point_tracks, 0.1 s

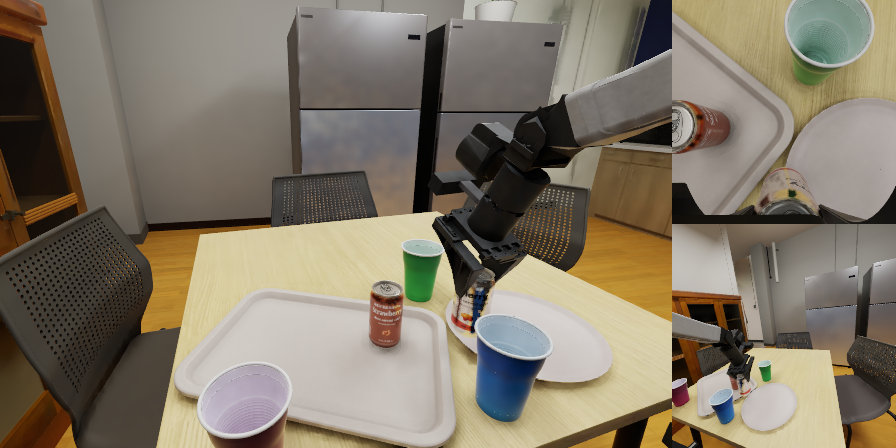R 219 100 515, -21 71 68, 90 -13 41, 53. Camera 385, 0 -95 -32
0: (519.7, 235.0, 0.434)
1: (457.7, 292.3, 0.500)
2: (491.4, 282.5, 0.530)

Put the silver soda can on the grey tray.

0: (504.2, 233.1, 0.410)
1: (449.3, 290.7, 0.482)
2: (463.5, 285.1, 0.498)
